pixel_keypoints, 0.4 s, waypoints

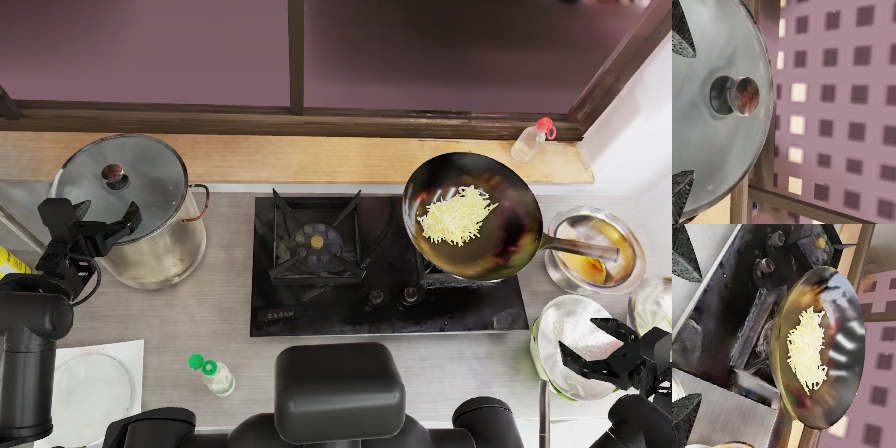R 512 228 1065, -45 -37 81, 85 -44 28, 95. L -492 -57 1076, 4 -62 78, 100 2 -3, 94. Camera 1347, 7 -46 -89

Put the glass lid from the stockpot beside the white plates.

L254475497300429504245427493
